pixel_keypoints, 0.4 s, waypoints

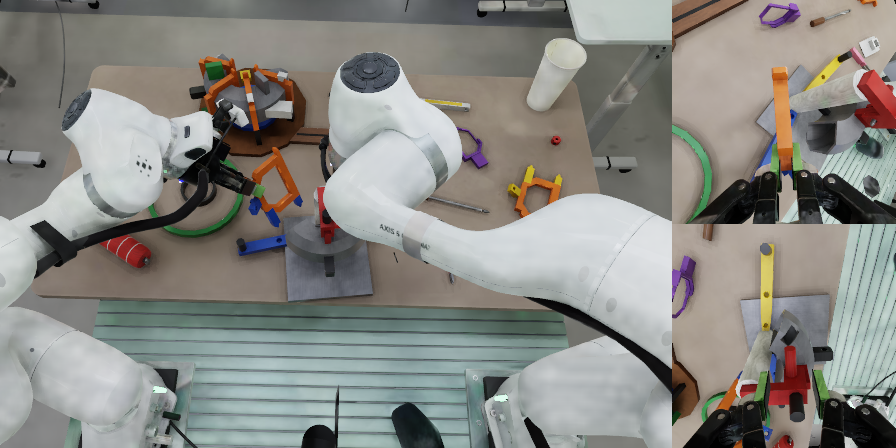R 28 -27 915, -3 44 90, 9 90 -43, 40. L -151 -64 991, 60 27 75, 65 37 -66, 13. Camera 1036, 1 -44 -90

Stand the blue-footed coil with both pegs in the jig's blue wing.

R520422500515452501518502499 L381439486426480502423466490
